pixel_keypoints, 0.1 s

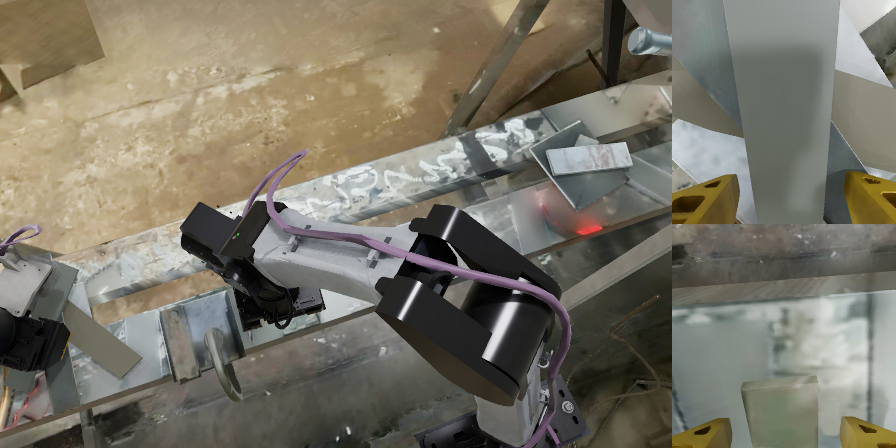R -73 116 809, 1 40 92, 96 -26 10, 53. L -396 147 780, 5 23 97, 96 25 -11, 53. Camera 804, 0 -38 -92

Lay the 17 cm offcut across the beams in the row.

R438585500423636500471616500 L146659500228679500174654500
